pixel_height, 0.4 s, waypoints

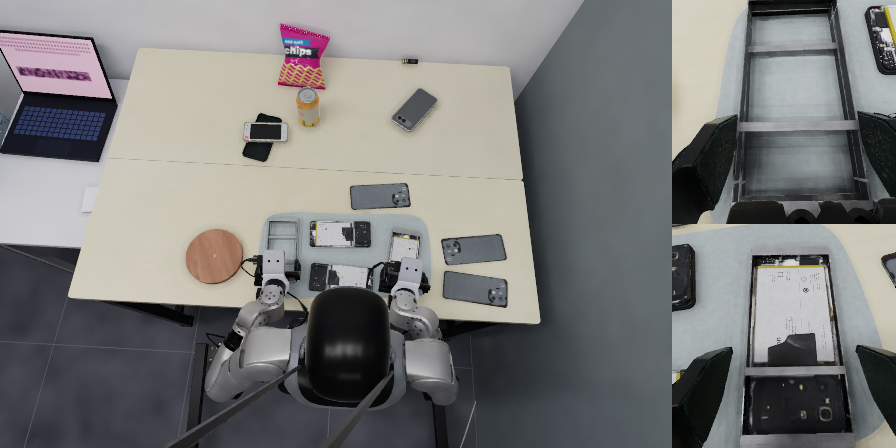R 181 970 232, 13 65 74, 98 0 -17, 82. L -129 981 257, 0 65 76, 100 0 -1, 76. Camera 1009, 1 94 34, 100 -1 0

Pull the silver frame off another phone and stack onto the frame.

R403270039500500500501 L281262027500499500506
